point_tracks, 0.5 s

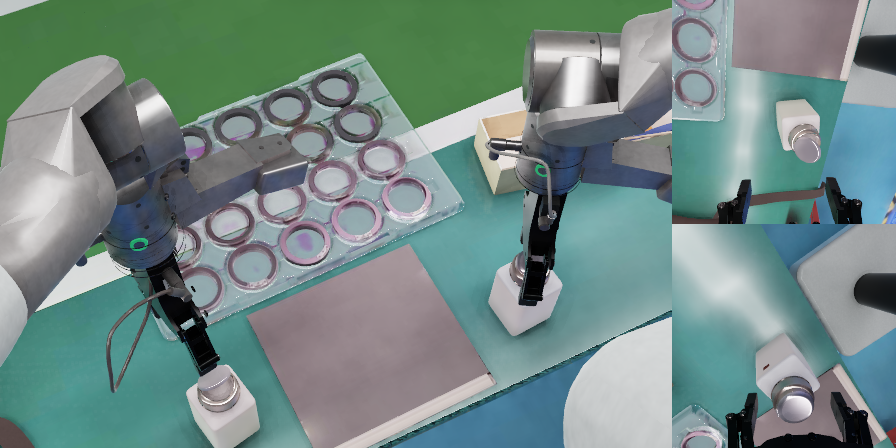R 195 41 1023, -1 63 78, -13 77 -62, 70. L -138 98 910, 9 62 78, 59 60 -54, 70. Camera 996, 0 -52 -85
0: (549.3, 187.1, 0.929)
1: (529.6, 230.6, 1.051)
2: (528.7, 301.5, 0.995)
10: (150.9, 254.4, 0.816)
11: (208.1, 367.7, 0.886)
12: (157.3, 301.3, 0.934)

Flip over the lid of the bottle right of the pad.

0: (541.1, 163.0, 0.943)
1: (518.1, 217.1, 1.061)
2: (534.0, 282.9, 0.999)
10: (175.7, 287.6, 0.854)
11: (232.5, 397.2, 0.918)
12: (183.6, 334.3, 0.971)
